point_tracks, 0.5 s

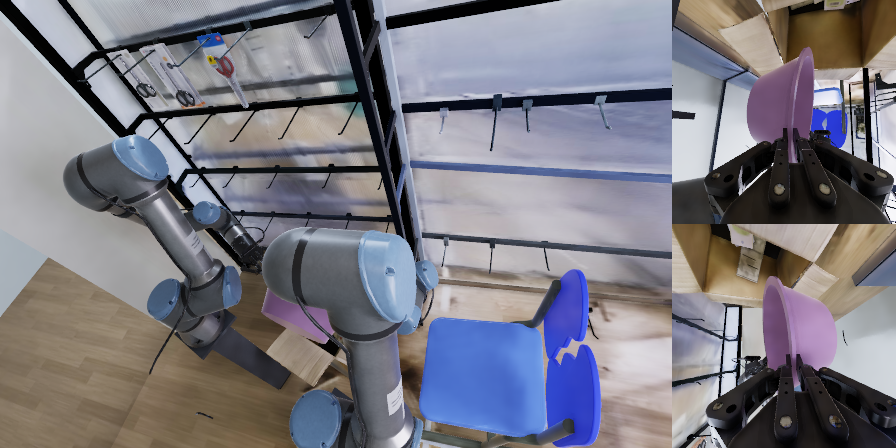R 5 226 1076, -73 33 60, -18 76 -63, 9. L -227 174 1219, 67 68 -30, 74 -60 30, 10. Camera 1619, -28 -59 -76
0: (368.5, 290.0, 1.003)
1: (338.4, 294.3, 1.085)
2: (336.7, 302.9, 1.066)
10: (248.9, 250.3, 1.255)
11: (273.3, 271.9, 1.224)
12: (266.3, 277.5, 1.214)

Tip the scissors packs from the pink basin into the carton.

0: (357.9, 307.0, 0.961)
1: (332.2, 303.9, 1.057)
2: (332.0, 310.9, 1.052)
10: (237.9, 259.3, 1.214)
11: (266.8, 278.4, 1.199)
12: (263.3, 283.1, 1.200)
